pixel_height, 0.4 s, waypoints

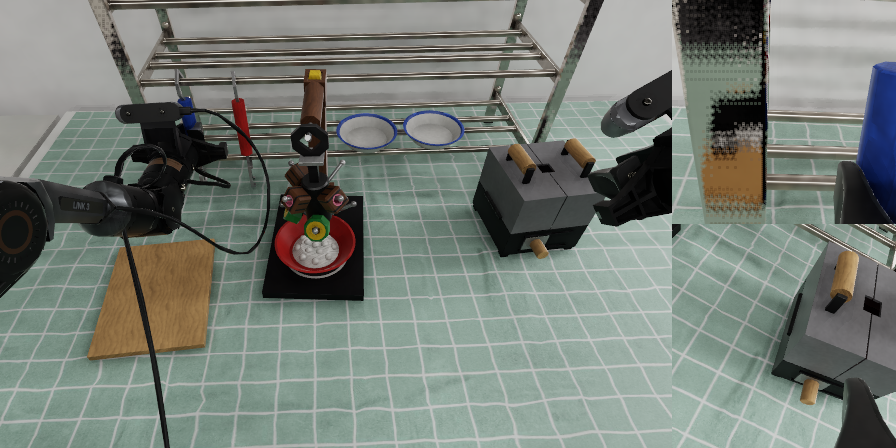R 281 276 333, -9 63 77, 87 -33 37, 28. L -240 393 588, -4 14 99, 100 -1 4, 20. Camera 528, 0 72 69, 100 1 0

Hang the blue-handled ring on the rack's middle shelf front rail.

R571142255502481483499 L192133130500501501480
